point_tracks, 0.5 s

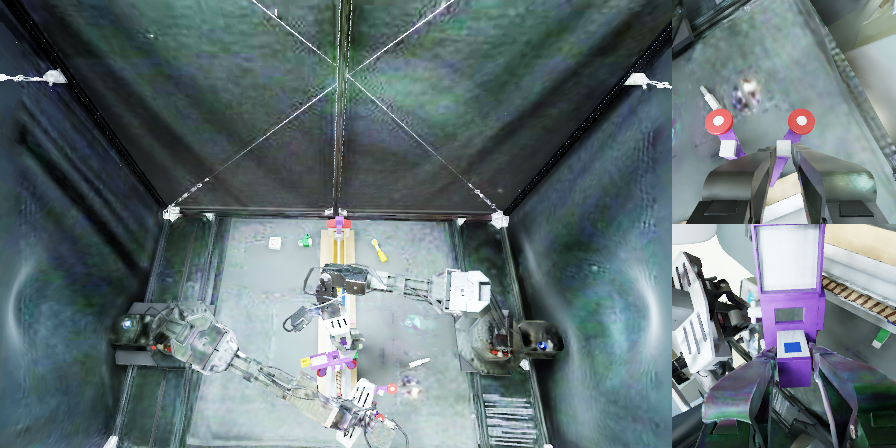R 18 314 969, 15 93 33, -17 -30 94, 22. L 92 483 977, 51 38 77, -42 89 -16, 12. Camera 1216, 2 -45 -89
0: (335.9, 305.7, 0.929)
1: (344.5, 350.8, 0.949)
2: (341.5, 341.0, 0.988)
10: (349.0, 409.9, 0.885)
11: (369.1, 415.5, 0.975)
12: (373.9, 403.7, 0.980)

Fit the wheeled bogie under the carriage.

0: (336.8, 307.2, 0.926)
1: (345.2, 349.6, 0.956)
2: (343.6, 344.9, 0.974)
10: (340.9, 411.0, 0.855)
11: (362.1, 410.8, 0.951)
12: (365.7, 403.6, 0.953)
